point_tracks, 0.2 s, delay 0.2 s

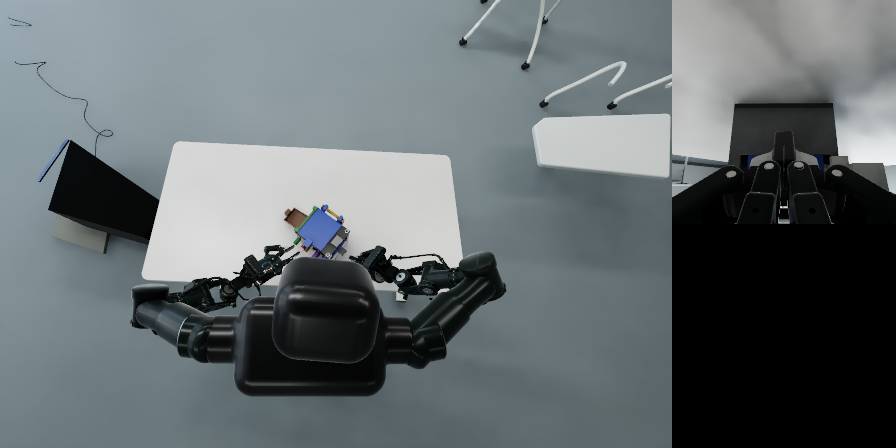R 61 128 1238, -56 -19 80, -62 74 -25, 3. L -152 98 1216, 70 -44 56, 64 74 -21, 28. Camera 1283, 1 -31 -95
0: (374.0, 268.6, 1.142)
1: (354.5, 256.4, 1.241)
2: (350.7, 261.3, 1.235)
10: (266.8, 268.4, 1.149)
11: (298.0, 256.3, 1.211)
12: (289.9, 246.2, 1.221)

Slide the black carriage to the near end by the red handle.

0: (373.9, 268.7, 1.142)
1: (354.5, 256.4, 1.241)
2: (350.7, 261.2, 1.235)
10: (264.2, 263.8, 1.149)
11: (299.0, 258.0, 1.190)
12: (293.6, 246.0, 1.203)
